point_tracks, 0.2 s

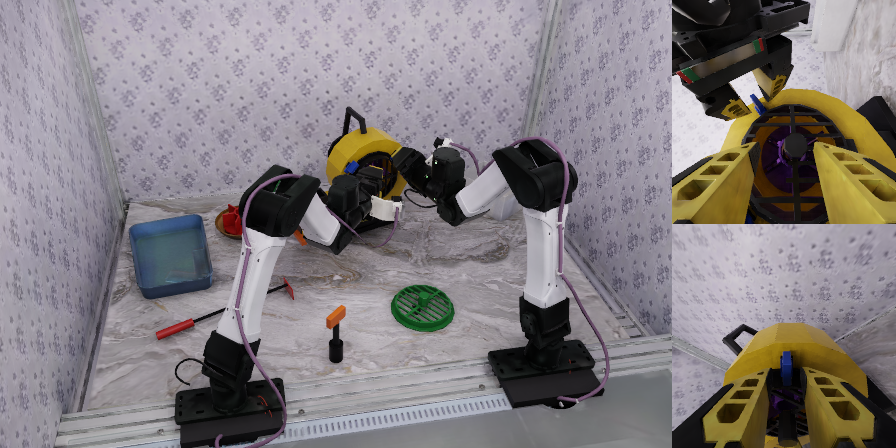R 156 -159 1449, -45 -53 72, 55 47 69, 26. L 101 -97 1435, 48 -51 72, -1 81 59, 52. Camera 941, 0 -81 -58
0: (428.9, 181.6, 1.362)
1: (396.3, 152.6, 1.433)
2: (405.5, 163.2, 1.465)
10: (355.4, 208.0, 1.349)
11: (377.3, 195.8, 1.456)
12: (379.0, 170.2, 1.414)

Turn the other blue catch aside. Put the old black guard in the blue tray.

0: (428.9, 181.6, 1.362)
1: (396.2, 152.6, 1.433)
2: (405.4, 163.2, 1.465)
10: (356.4, 208.2, 1.360)
11: (377.8, 196.5, 1.468)
12: (379.3, 171.0, 1.427)
